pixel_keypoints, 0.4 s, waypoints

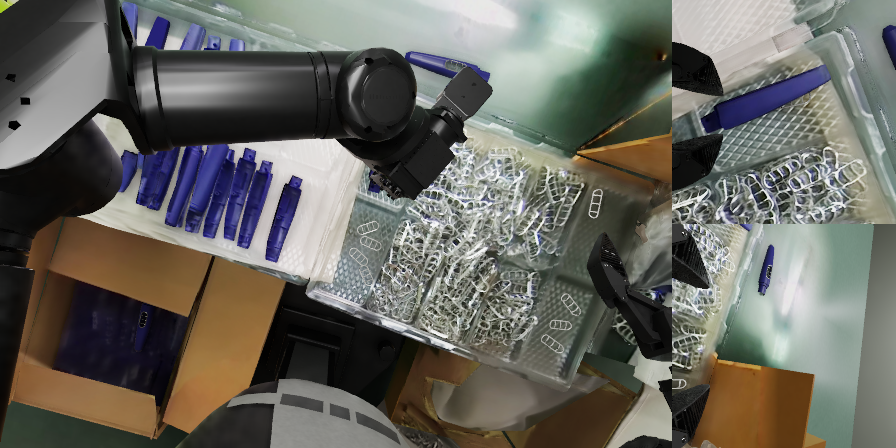R 400 7 480, 2 -85 52, 100 1 -2, 92. L 84 -94 631, 0 -9 100, 75 66 6, 39. Camera 700, 0 8 -100

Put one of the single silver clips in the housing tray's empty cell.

L558469504552489503541446503
